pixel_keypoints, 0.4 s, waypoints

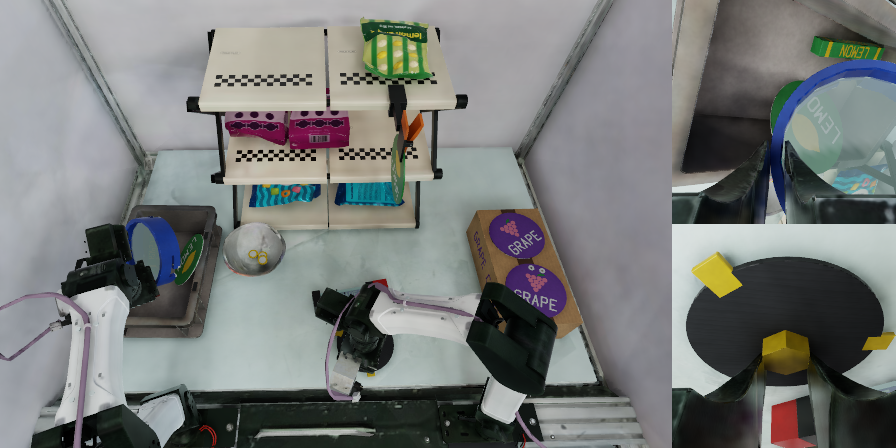R 68 259 922, -1 57 82, -93 -31 21, 30. L -388 129 843, -36 24 90, -36 -93 10, 9. Camera 925, 1 -56 -83

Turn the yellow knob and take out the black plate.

R535641500546680496517664502 L307573496298580483302593485
